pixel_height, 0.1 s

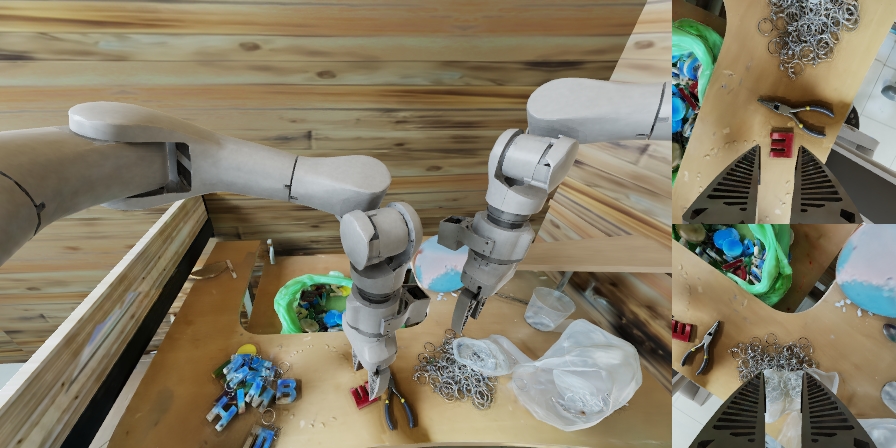R 262 459 360, 0 100 0, 79 0 61, 48. L 57 525 276, 0 100 0, 40 0 -91, 49. Base. Camera 645, 0 54 84, 100 0 0

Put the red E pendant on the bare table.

R466319185500500500501 L367379115500500500501
